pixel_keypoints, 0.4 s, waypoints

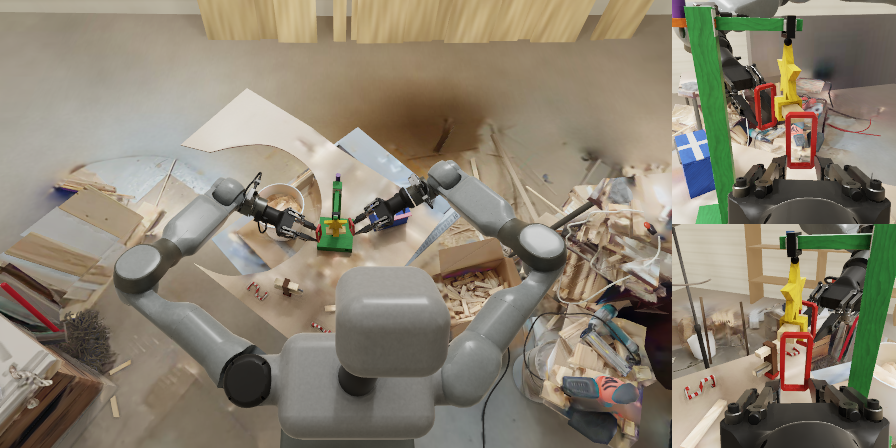R 57 14 1249, -84 51 19, -40 -82 41, 32. L -59 34 1240, 90 40 17, -29 85 -45, 32. Camera 1295, -1 -47 -88

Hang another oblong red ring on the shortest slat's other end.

R553485502519519502517510492 L444493500480521506481513494
